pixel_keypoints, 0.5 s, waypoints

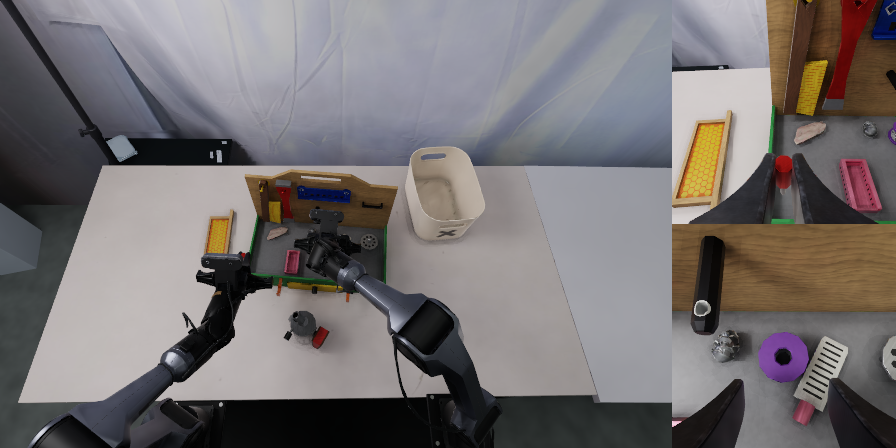R -18 46 978, 3 -9 100, 100 8 -3, 53. L -215 80 859, 6 -56 82, 100 8 -1, 10. Camera 988, 2 -48 -88

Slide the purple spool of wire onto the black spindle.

R491533507479520505508525506 L393607500413552501404551500
